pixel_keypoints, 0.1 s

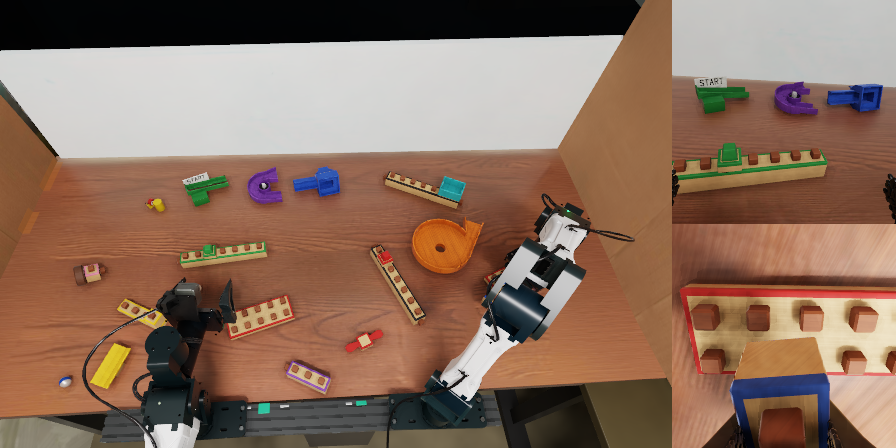R 435 140 976, -1 57 82, 54 70 -48, 31. L -278 133 869, 9 -77 64, 99 3 -11, 103. Camera 964, 0 -56 -83

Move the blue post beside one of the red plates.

R708557497682588491688598506 L353671500
